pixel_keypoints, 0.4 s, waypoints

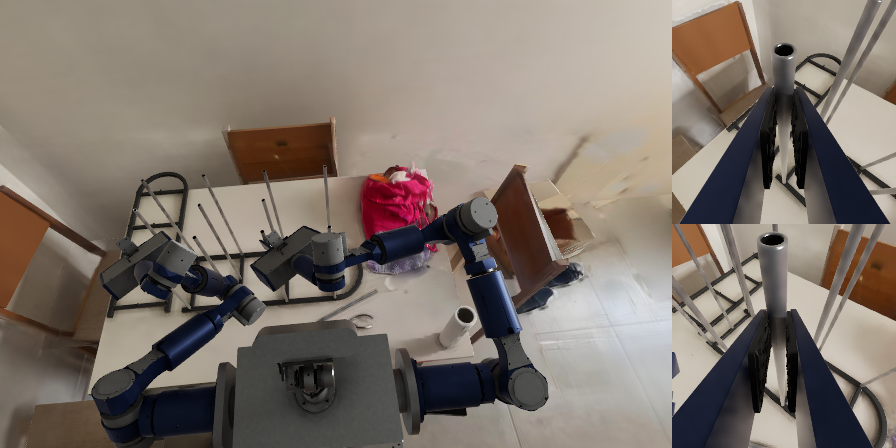R -170 47 952, -53 -19 82, 74 -57 35, 9. L -490 62 930, -56 -18 81, 71 -61 36, 8. Camera 1228, -3 -54 -84

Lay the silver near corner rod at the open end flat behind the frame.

R452547500428532502435524499 L302551481299529481291536485
